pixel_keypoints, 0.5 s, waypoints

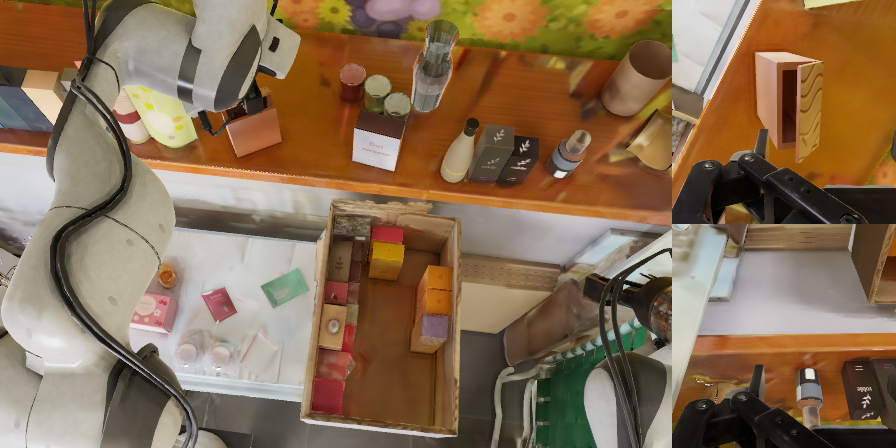R 427 89 843, 5 -13 99, -99 -12 4, 88. L -162 -240 952, -12 12 99, -38 -92 6, 88. Camera 1350, 0 -37 -93

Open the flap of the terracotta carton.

L403252523396255520417332521
